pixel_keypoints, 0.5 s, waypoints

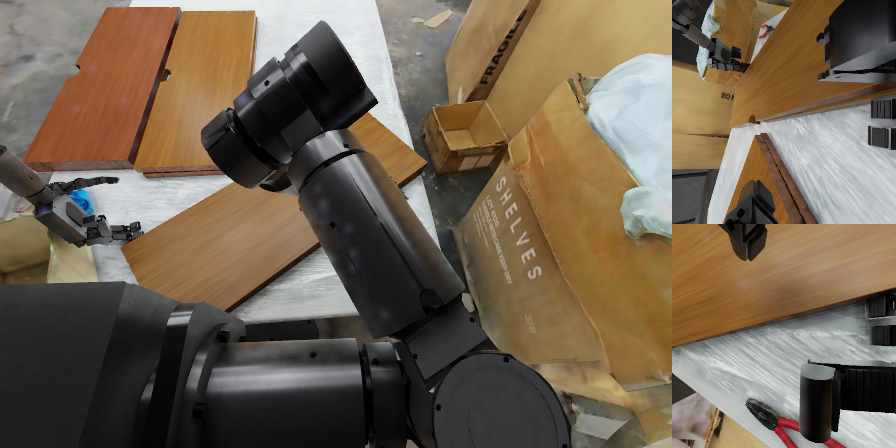R 68 -52 783, -60 45 66, -80 -43 -43, 123, tips -62 -29 152, -100 -166 147, -79 -191 142, -6 -90 63. L -559 -50 734, 71 -48 51, 22 85 49, 121, tips -61 50 146, -92 187 128, -69 212 123, -11 105 32. Camera 758, 2 -44 -90

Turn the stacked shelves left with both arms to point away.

R556430510544483512504445506t501500500i500500500m499499500r500500500 L236508496307510501272435495t500501500i500500500m500500500r500500500
